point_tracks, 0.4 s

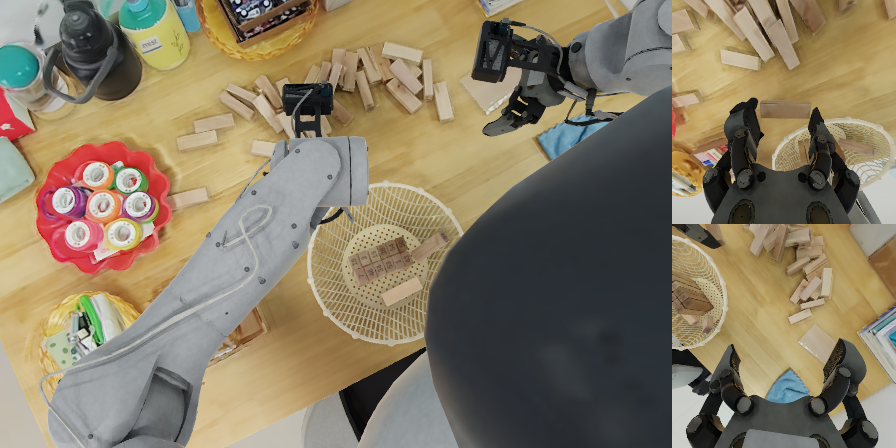R 219 -187 824, -55 3 83, 21 -96 18, 119. L -21 -79 882, -3 -9 100, 100 -4 2, 65. Camera 946, 0 -19 -98
0: (565.7, 70.6, 0.724)
1: (482.7, 137.8, 0.811)
2: (499.0, 47.4, 0.836)
10: (322.2, 172.5, 0.763)
11: (349.9, 170.8, 0.883)
12: (293.7, 173.1, 0.881)

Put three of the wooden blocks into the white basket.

0: (565.6, 70.9, 0.724)
1: (482.6, 138.5, 0.811)
2: (499.1, 47.2, 0.836)
10: (362.0, 181.0, 0.739)
11: (375.8, 188.2, 0.860)
12: (332.3, 187.6, 0.857)
